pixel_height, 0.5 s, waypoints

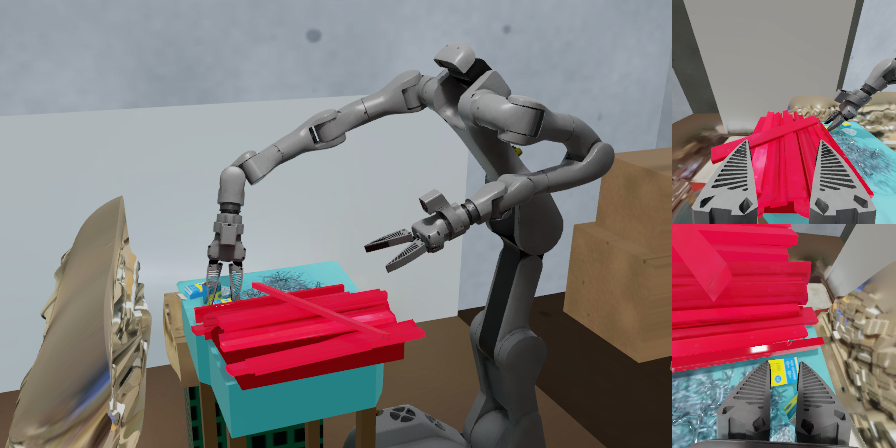R -303 838 1679, -6 87 -48, -98 -14 -13, 50. L 104 656 1560, -89 33 -32, -34 1 94, 119. Camera 865, 0 34 94, 100 0 0

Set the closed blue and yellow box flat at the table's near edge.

R228289061501501499460 L379257209500500500499
